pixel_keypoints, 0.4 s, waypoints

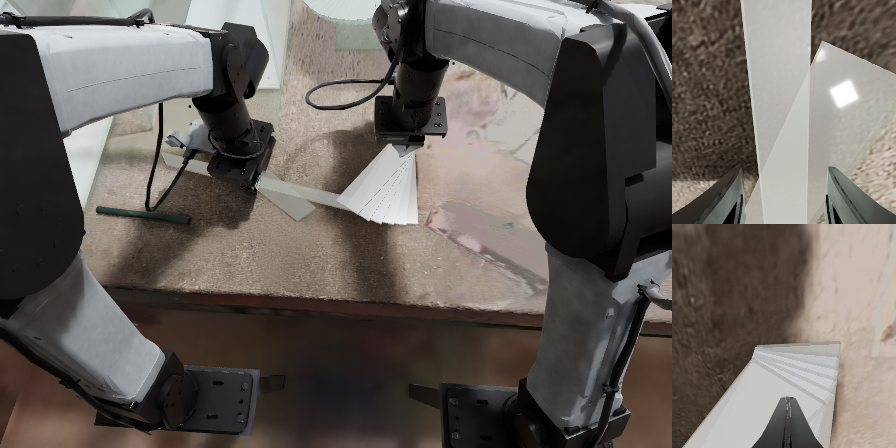R 109 -125 583, 2 38 92, 100 3 -4, 0. L -135 -77 584, 3 39 92, 29 -89 36, 40. Camera 525, -3 -39 -92

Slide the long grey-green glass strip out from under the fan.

R578319506559394504571395504 L398364501421424488416439513
